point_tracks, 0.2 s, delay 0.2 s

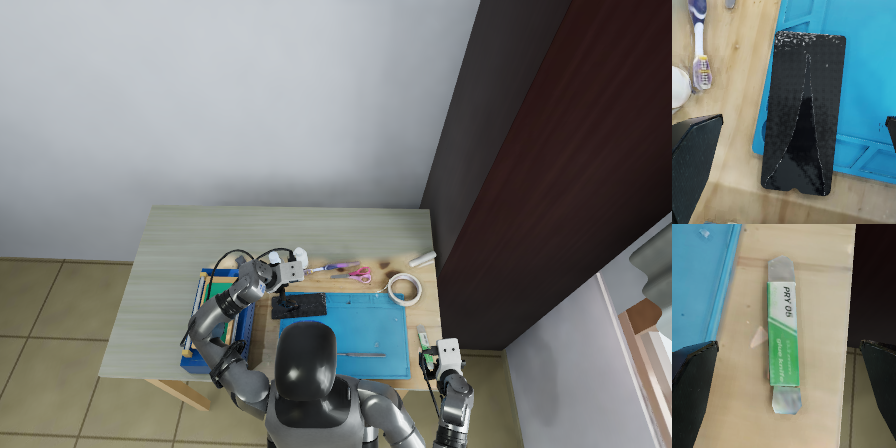R 259 340 1052, -11 -25 96, 99 -9 9, 69. L -118 177 1086, 48 37 79, 17 85 -51, 81. Camera 1129, 0 -55 -84
0: (452.4, 382.5, 0.936)
1: (418.1, 355.7, 1.048)
2: (450.8, 351.6, 1.056)
10: (265.1, 277.4, 0.991)
11: (294.9, 307.0, 1.060)
12: (290.5, 272.4, 1.111)

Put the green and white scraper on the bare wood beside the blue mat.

0: (453.1, 381.3, 0.933)
1: (418.5, 353.8, 1.044)
2: (451.8, 349.1, 1.051)
10: (265.1, 277.4, 0.991)
11: (294.9, 307.1, 1.060)
12: (290.4, 272.3, 1.111)
